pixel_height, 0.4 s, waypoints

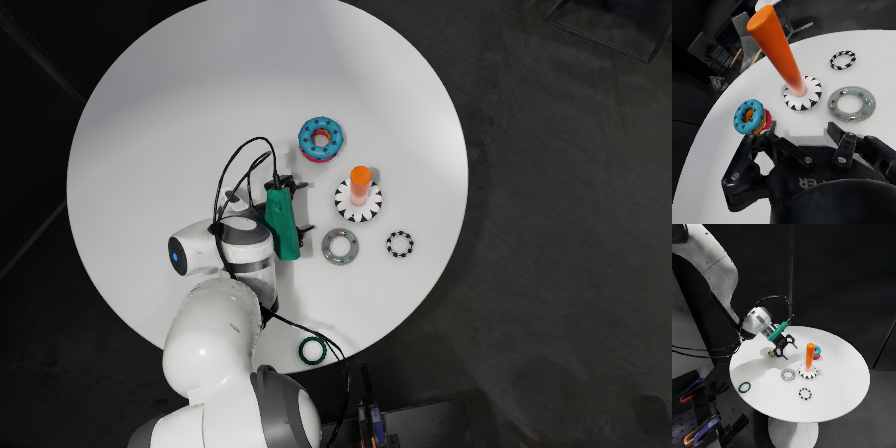R -67 1217 312, 61 66 43, 13 46 -88, 88. Camera 1294, -1 98 22, 100 1 0

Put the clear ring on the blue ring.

R319250046452479467499
